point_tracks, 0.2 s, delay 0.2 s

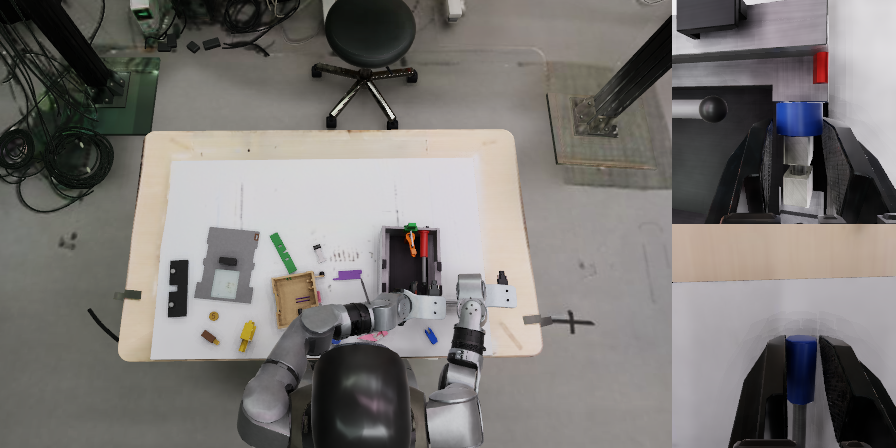R 325 186 1093, 31 33 89, -3 94 -33, 17. L 193 182 1087, 47 7 88, -4 100 -6, 25. Camera 1115, 1 -31 -95
0: (472.1, 293.6, 0.986)
1: (474.3, 295.7, 1.099)
2: (475.3, 311.5, 1.087)
10: (401.1, 306.4, 0.981)
11: (418.9, 312.1, 1.085)
12: (419.4, 292.5, 1.088)

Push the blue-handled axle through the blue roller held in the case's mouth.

0: (471.1, 293.5, 0.986)
1: (473.6, 299.3, 1.096)
2: (474.1, 307.8, 1.090)
10: (401.9, 306.4, 0.980)
11: (419.6, 314.9, 1.083)
12: (420.2, 289.7, 1.087)
